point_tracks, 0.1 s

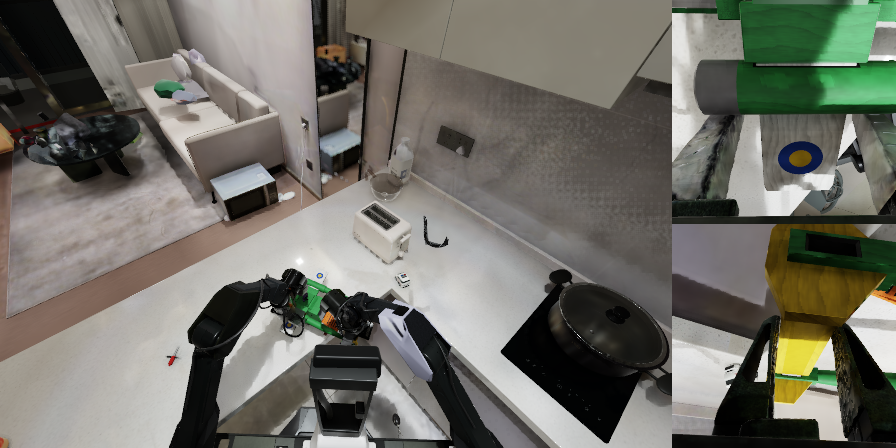R 68 333 910, 15 43 89, -92 -27 29, 29. L -145 319 940, 7 58 81, 90 32 -31, 66. Camera 966, 0 -70 -72
0: (353.5, 322.9, 0.803)
1: (364.4, 330.1, 0.903)
2: (350.0, 324.3, 0.917)
10: (284.6, 307.6, 0.842)
11: (303.6, 325.1, 0.927)
12: (281.8, 314.3, 0.953)

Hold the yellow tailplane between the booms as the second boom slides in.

0: (353.1, 324.3, 0.800)
1: (362.2, 330.5, 0.902)
2: (351.5, 326.3, 0.912)
10: (284.7, 307.5, 0.842)
11: (303.8, 325.1, 0.927)
12: (281.8, 314.2, 0.953)
